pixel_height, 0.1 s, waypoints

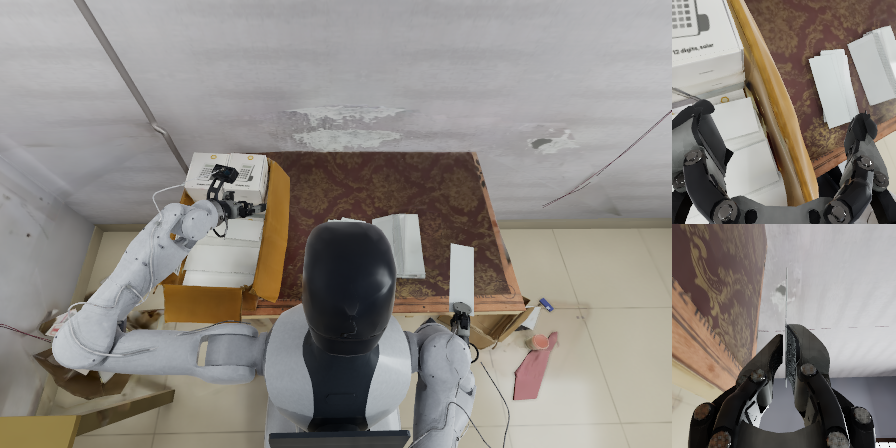R 457 1168 311, 19 -1 98, 4 -100 -2, 1. L -248 901 550, 43 65 62, 90 -24 -37, 104. Camera 1267, 2 88 47, 100 -2 0

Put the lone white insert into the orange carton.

R462296124501497503499 L256203362494496496496
